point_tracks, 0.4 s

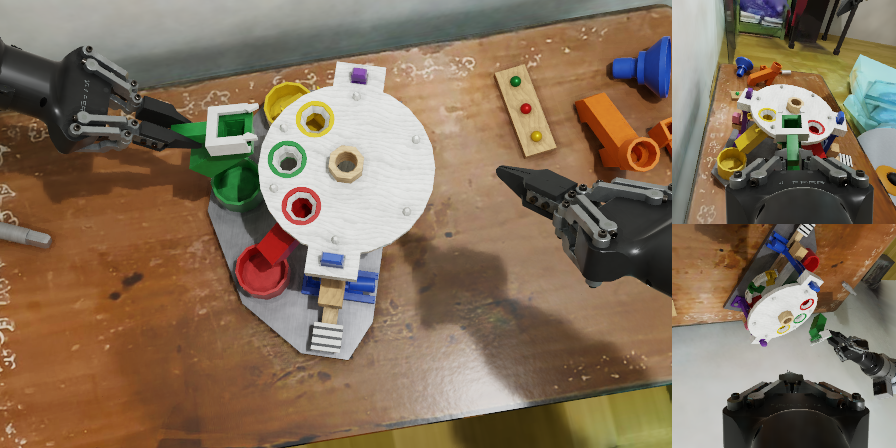R 125 -36 585, -64 -42 64, -76 39 -51, 0. L -129 -78 719, 83 24 50, 1 90 -44, 14. Camera 864, -2 -23 -97
0: (656.6, 246.2, 0.508)
1: (517.0, 169.2, 0.590)
2: (499.0, 179.0, 0.580)
10: (55.5, 92.7, 0.658)
11: (189.5, 152.3, 0.711)
12: (192.2, 120.1, 0.726)

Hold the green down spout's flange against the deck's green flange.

0: (673.4, 228.0, 0.558)
1: (528.4, 163.1, 0.629)
2: (514.7, 175.4, 0.618)
10: (56.2, 103.7, 0.691)
11: (178.7, 156.9, 0.758)
12: (181.5, 137.4, 0.764)
